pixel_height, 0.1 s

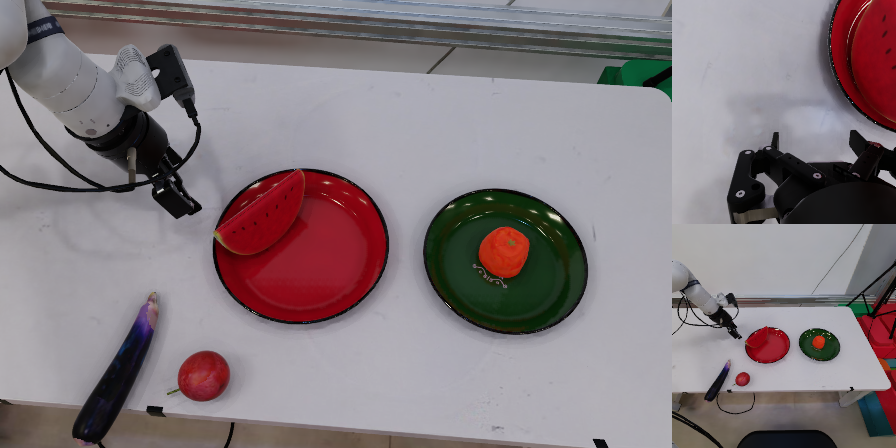R -217 759 499, 27 95 12, 41 0 -91, 89. Camera 801, 0 87 50, 100 0 0

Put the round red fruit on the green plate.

R181171084500506501500
